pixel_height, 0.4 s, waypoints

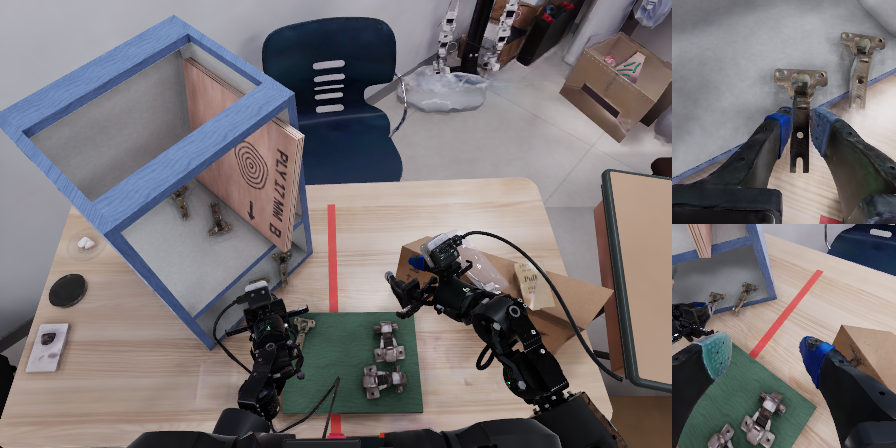R 106 689 331, -61 47 64, 77 16 61, 49. L -164 879 357, -27 50 82, 95 -1 31, 13. Camera 925, -1 85 52, 100 1 0

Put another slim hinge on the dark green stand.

R401268237500500500501 L302315077501552500487
